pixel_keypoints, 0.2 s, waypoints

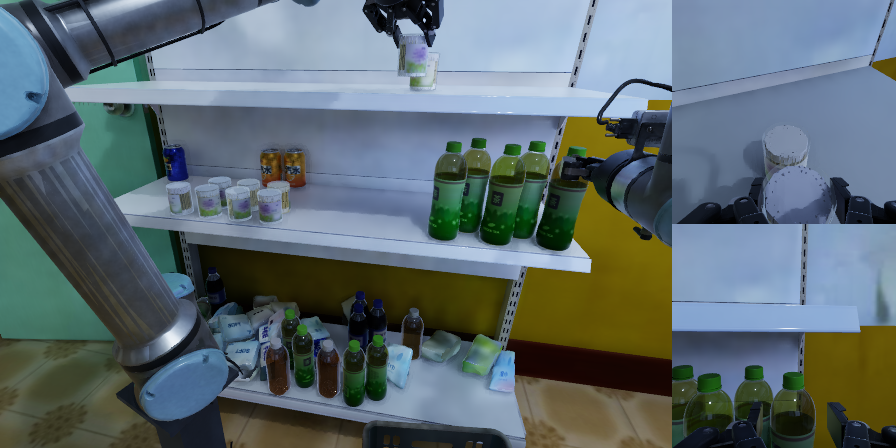R 426 -100 595, 29 -32 90, 96 11 -27, 56. L 149 -348 688, 45 32 83, 82 22 -53, 58. Camera 908, -1 -92 -40

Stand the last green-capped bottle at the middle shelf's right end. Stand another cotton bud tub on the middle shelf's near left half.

R789432500733407499782412501 L558146495588224511569226481
